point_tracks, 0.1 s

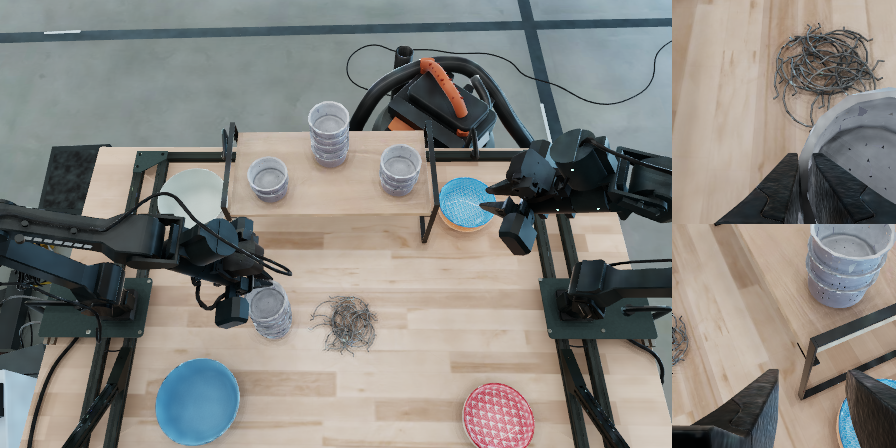R 256 -42 831, -65 1 76, 43 -82 38, 27. L -126 103 903, 66 31 68, 3 90 -44, 6. Camera 1022, -2 -44 -90
0: (562.0, 195.0, 0.741)
1: (485.7, 210.4, 0.823)
2: (494.5, 187.5, 0.840)
10: (210.6, 264.1, 0.821)
11: (265.8, 288.2, 0.897)
12: (266.3, 274.7, 0.908)

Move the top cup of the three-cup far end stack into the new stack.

0: (561.9, 195.0, 0.741)
1: (485.6, 210.6, 0.823)
2: (494.4, 187.6, 0.841)
10: (210.6, 264.0, 0.821)
11: (265.9, 286.6, 0.898)
12: (266.3, 276.1, 0.907)
